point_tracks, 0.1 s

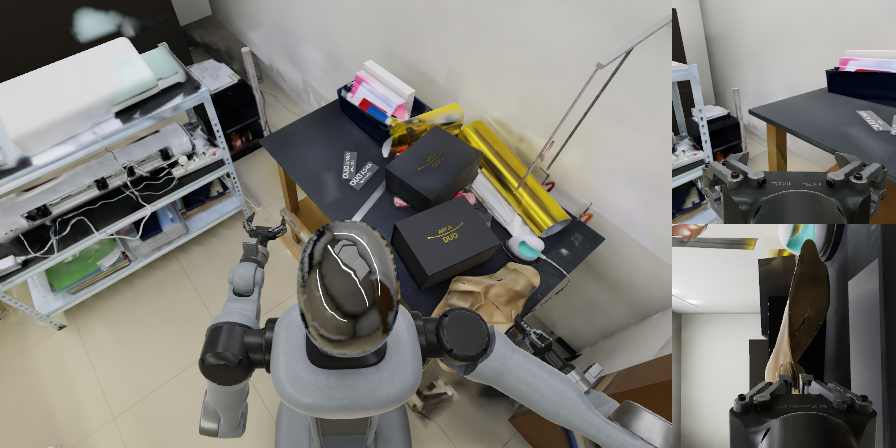R 526 275 1138, -50 -70 51, 3 57 82, 10. L -230 -37 1329, 9 -67 73, 100 9 -4, 102. Camera 1214, -1 -53 -85
0: (545.4, 352.3, 1.077)
1: (515.6, 315.0, 1.126)
2: (512.1, 318.9, 1.150)
10: (261.3, 237.6, 1.241)
11: (286.9, 214.8, 1.327)
12: (252.1, 211.8, 1.332)

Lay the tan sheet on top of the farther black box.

0: (549.1, 349.3, 1.046)
1: (519.5, 310.6, 1.093)
2: (516.7, 313.0, 1.110)
